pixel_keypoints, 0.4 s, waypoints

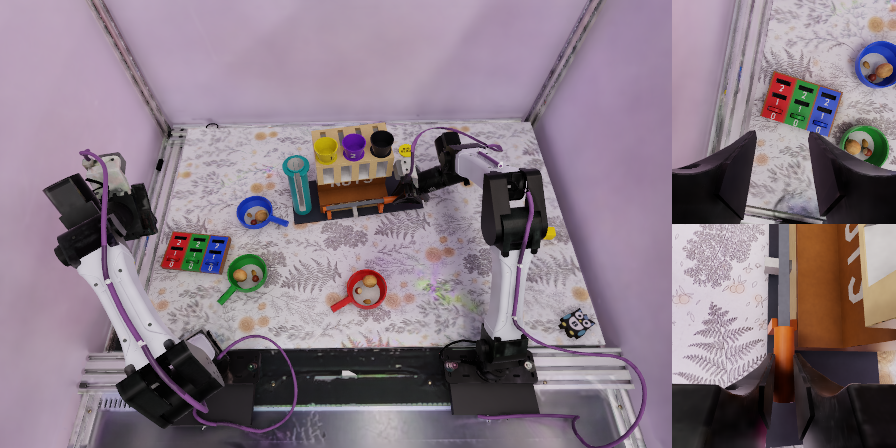R 159 -70 1086, -85 28 44, -14 -94 32, 17. L -406 -8 832, -13 -31 94, 98 -17 7, 46. Camera 967, -2 -50 -86

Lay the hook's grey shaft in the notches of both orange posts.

R602441508560467510558457505 L282525500322490500286498499
